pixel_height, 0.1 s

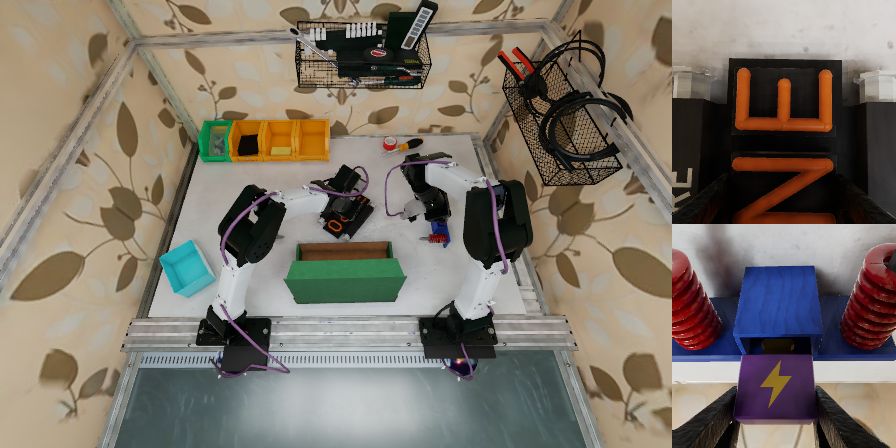R 303 753 441, 53 85 -1, 2 0 100, 35. L 21 811 516, 30 87 40, 80 1 -60, 53. Camera 840, -3 87 49, 100 4 0

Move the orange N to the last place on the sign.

R442216081501498499493 L350203053500500500493
